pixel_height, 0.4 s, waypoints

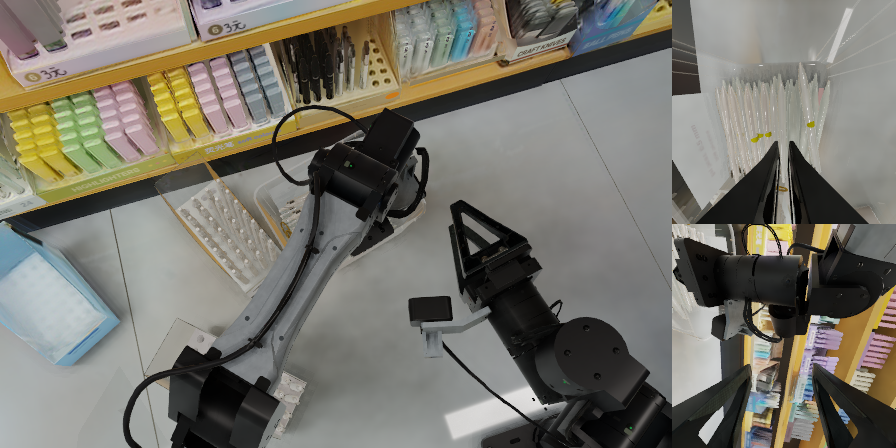R 135 540 175, -44 10 89, -18 -98 3, 65. L 21 724 242, -3 98 18, 52 17 -84, 12. Camera 792, 0 95 31, 100 0 0

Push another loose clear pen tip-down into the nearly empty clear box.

R460225252500499500501 L350222064501501501499
